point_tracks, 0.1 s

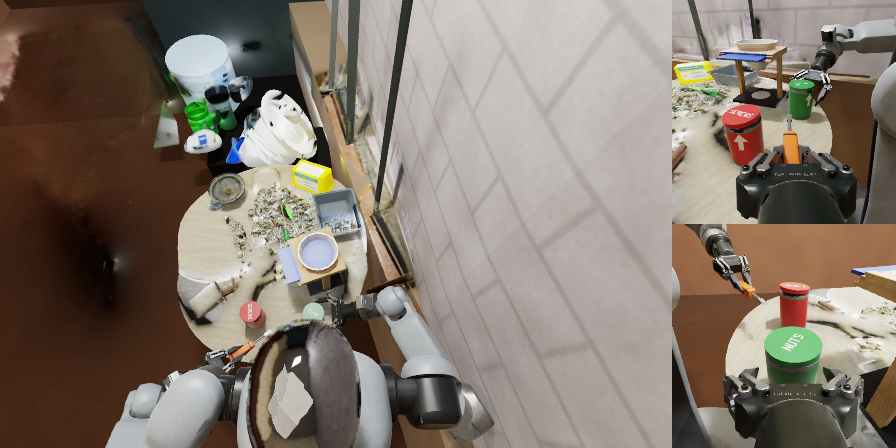R -79 321 1217, -87 26 42, -4 -89 45, 93. L -292 400 1126, 72 -29 63, 60 71 -36, 22. Camera 1281, 1 -45 -89
0: (343.8, 311.9, 1.167)
1: (313.5, 334.0, 1.192)
2: (313.0, 301.0, 1.242)
10: (208.9, 370.0, 1.051)
11: (247.9, 355.0, 1.119)
12: (241.2, 343.9, 1.134)

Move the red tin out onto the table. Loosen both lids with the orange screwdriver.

0: (343.7, 311.9, 1.167)
1: (313.3, 333.5, 1.192)
2: (312.9, 301.4, 1.242)
10: (211.5, 369.3, 1.050)
11: (248.6, 351.3, 1.122)
12: (245.4, 346.0, 1.129)
